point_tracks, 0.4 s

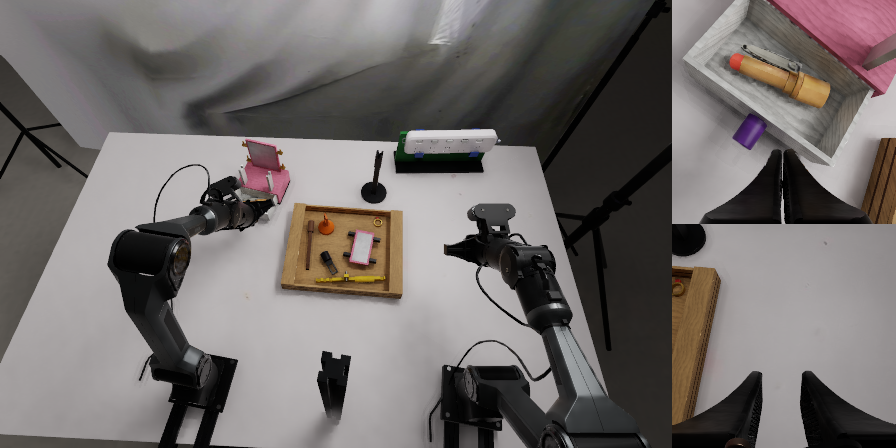R 293 42 807, -2 -9 100, 100 0 2, 22. L -225 -24 1018, 9 -2 100, 92 -39 -9, 0. Camera 930, 0 -51 -86
0: (498.7, 253.3, 0.688)
1: (463.7, 243.8, 0.807)
2: (483.4, 243.8, 0.808)
10: (236.7, 215.0, 0.899)
11: (255.5, 213.7, 1.017)
12: (248.8, 216.7, 1.019)

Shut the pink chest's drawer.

0: (498.7, 253.3, 0.688)
1: (463.5, 243.8, 0.807)
2: (483.4, 243.8, 0.808)
10: (236.2, 228.0, 0.908)
11: (256.5, 220.6, 1.025)
12: (249.4, 221.0, 1.027)
